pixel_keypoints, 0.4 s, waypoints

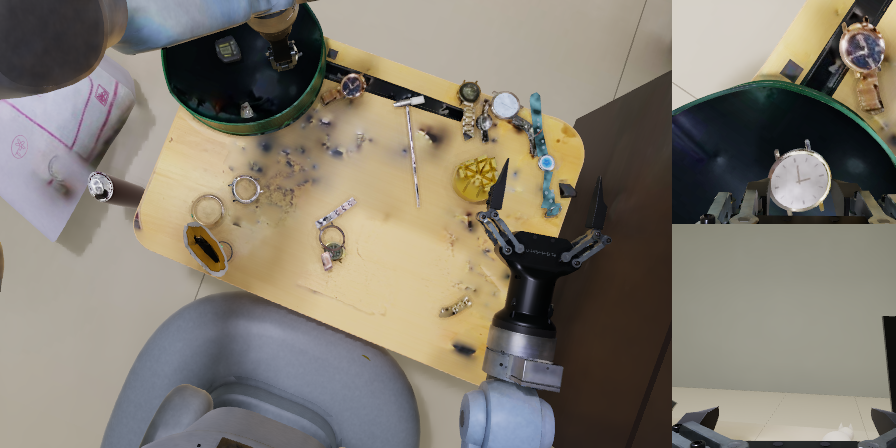R 247 -65 711, 19 -98 1, 98 19 -1, 103. L -85 -268 986, 0 5 100, 24 97 -5, 42. Camera 1056, 1 -4 -100

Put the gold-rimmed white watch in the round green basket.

R697570500663400500770430500 L433187498442253498438209498
